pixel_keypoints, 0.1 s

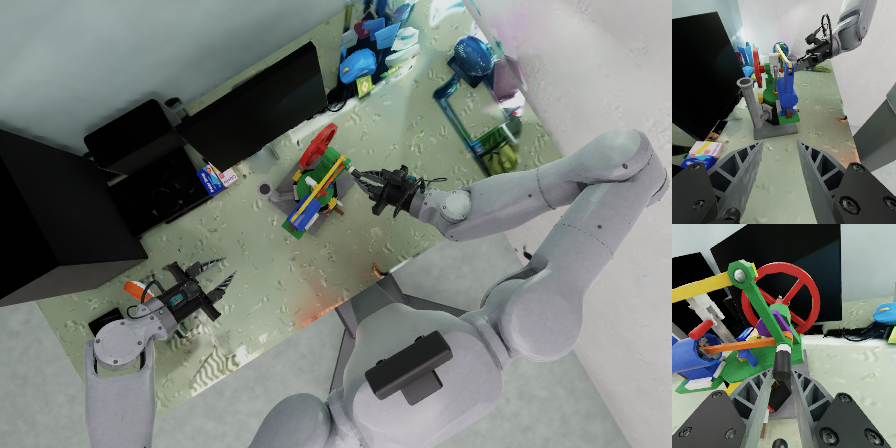R 56 -112 1007, -82 -40 42, 55 -74 38, 16. L -233 94 900, 61 -52 60, 67 74 -3, 34. Camera 1154, 0 -4 -100

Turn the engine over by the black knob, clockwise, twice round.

R566460499519437501524428495 L346618500402581500383549500
